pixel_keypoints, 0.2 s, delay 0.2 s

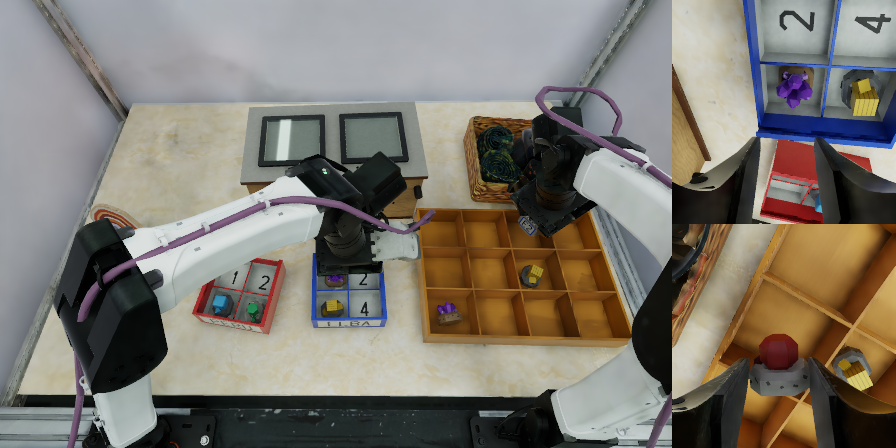R 376 -9 715, 46 21 86, 47 77 -44, 42. L -3 62 670, 17 38 91, 2 92 -39, 40. Camera 709, -2 -50 -87

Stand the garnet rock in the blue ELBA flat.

R698469506689479502708509508 L484517500499578500498529500
